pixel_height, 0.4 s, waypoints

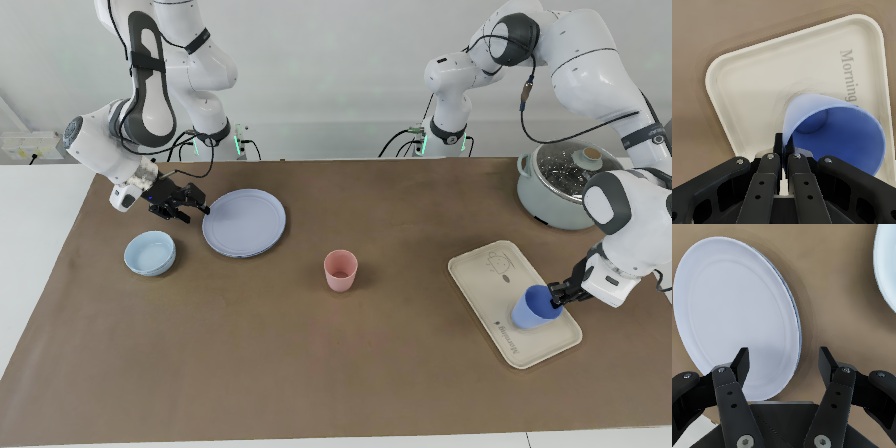R -360 826 597, 46 88 4, -88 47 -8, 66. L 504 795 340, -9 100 0, -99 -9 -10, 5. Camera 892, 1 82 57, 100 -1 0

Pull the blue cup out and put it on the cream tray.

R198215067500500500501 L557302098500500500498
